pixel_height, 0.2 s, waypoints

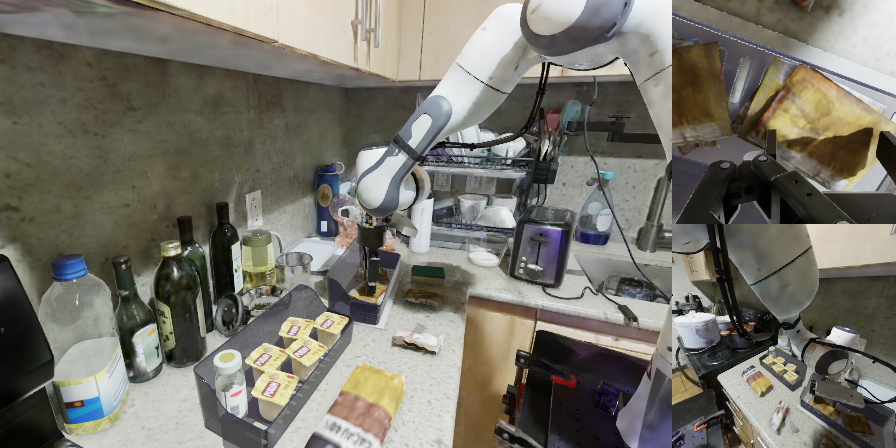R 89 429 820, 0 100 -2, 2 -2 -100, 74. Camera 487, 0 31 95, 100 -1 0

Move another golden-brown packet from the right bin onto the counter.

R370286056500500500499
